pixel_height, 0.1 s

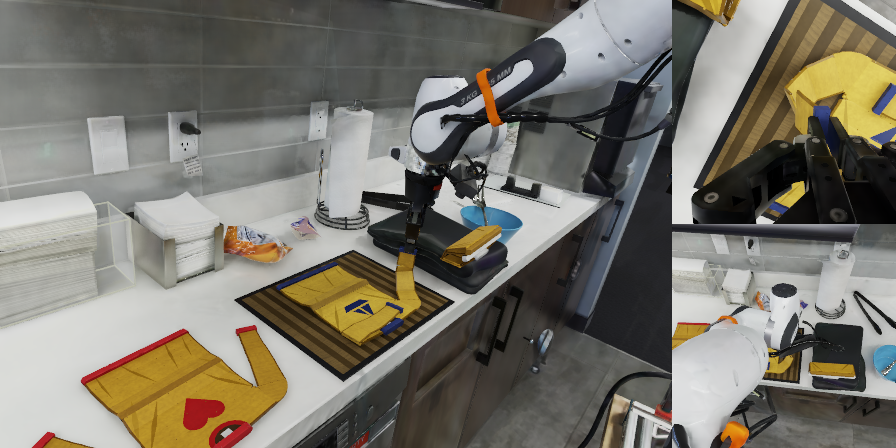R 203 418 867, 0 100 2, -25 2 -97, 10. Camera 538, 4 41 91, 99 -11 0

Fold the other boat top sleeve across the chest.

R412257131498538500490
